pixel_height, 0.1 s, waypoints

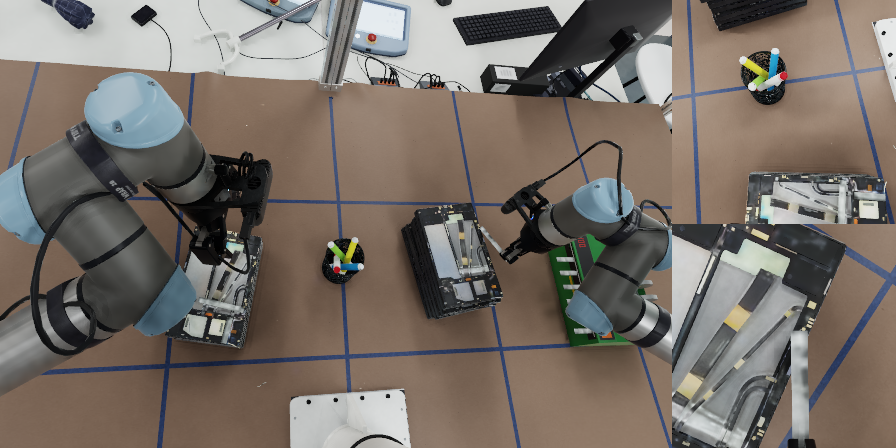R 550 837 290, 1 100 0, 81 -1 59, 9. L -62 647 239, 25 97 -3, -13 0 -99, 88. Camera 980, 16 92 37, 99 -17 0

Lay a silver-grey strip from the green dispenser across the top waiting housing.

R499258144500441501491 L234231334500500500500
